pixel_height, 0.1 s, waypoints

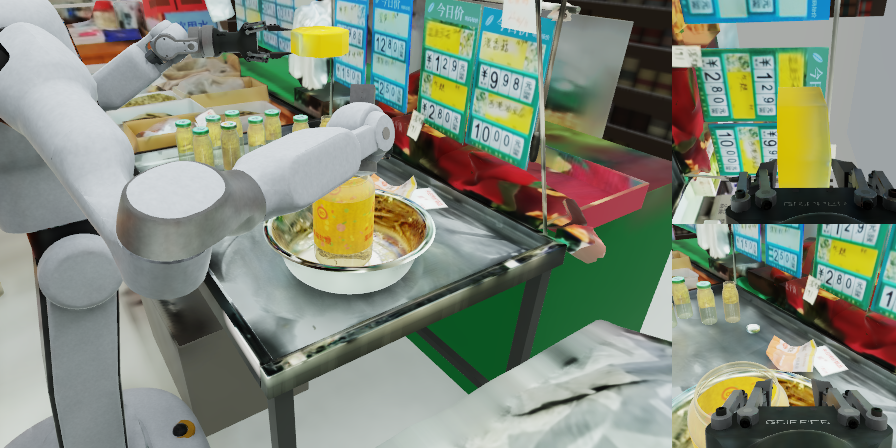R 75 390 989, 15 44 88, 99 -3 -16, 37. L -119 233 1344, 100 0 6, 0 -100 0, 54. Camera 702, 0 49 87, 100 0 0

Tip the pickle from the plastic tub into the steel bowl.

R362164285495515504499 L289041470500500500490
